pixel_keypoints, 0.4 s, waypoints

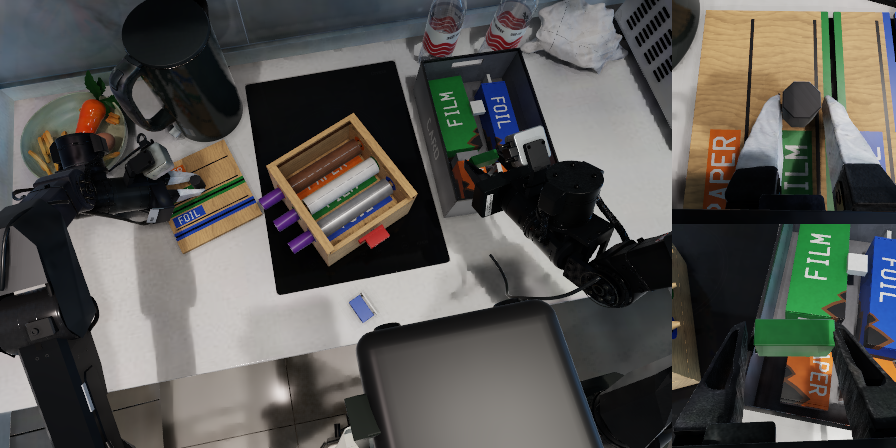R 231 -91 653, -29 -63 72, 94 -32 10, 42. L -257 -74 776, 70 -18 70, 48 84 -27, 20. Camera 743, 0 -29 -96

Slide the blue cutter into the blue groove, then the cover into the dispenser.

R699479463642409472655403465 L282447458355442467351428461
